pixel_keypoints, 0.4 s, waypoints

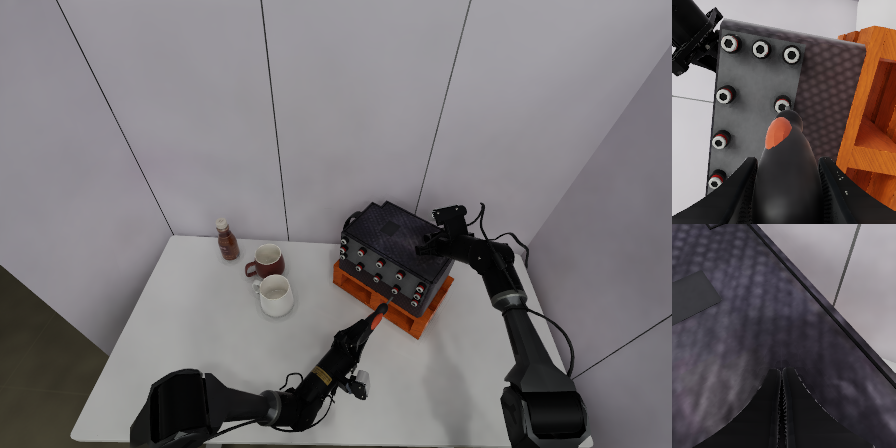R 231 36 842, -28 -11 95, 94 -22 25, 0. L 63 245 779, 65 -56 52, 12 74 66, 32. Camera 901, 3 -68 -74

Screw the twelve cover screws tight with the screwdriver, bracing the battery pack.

R620535507588526507595523507 L506739477541678462539670491
